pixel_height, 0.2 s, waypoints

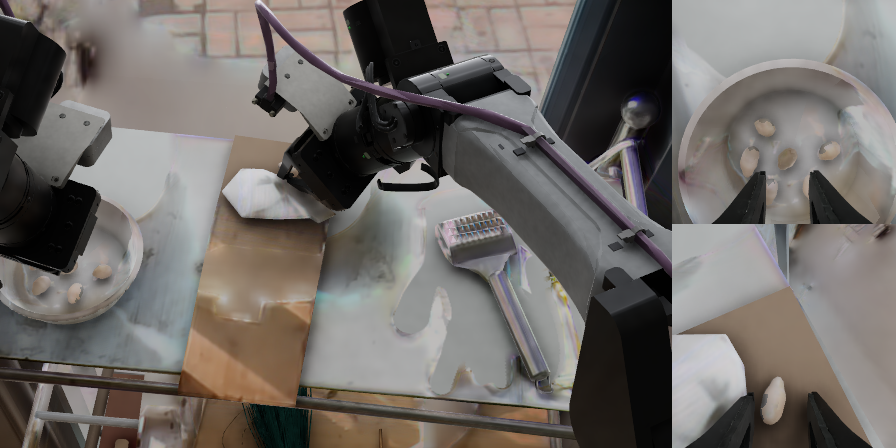R 9 690 537, -53 78 32, 53 1 85, 27. L -188 657 425, 10 94 33, 95 1 -31, 21. Camera 714, 5 82 56, 100 -6 0

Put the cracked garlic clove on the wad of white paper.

R298166024500500500479 L057239056500500500501
